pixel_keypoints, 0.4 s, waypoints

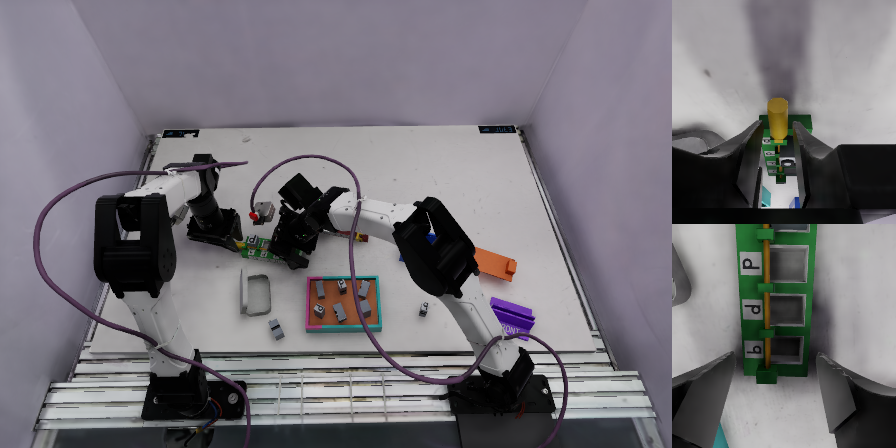R -102 69 997, -54 41 74, 17 -81 57, 73. L -250 47 1000, 1 55 83, 17 -82 54, 30. Camera 881, -2 -56 -83

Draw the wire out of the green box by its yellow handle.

R482512496455550512460528482 L387487501401522495398536506
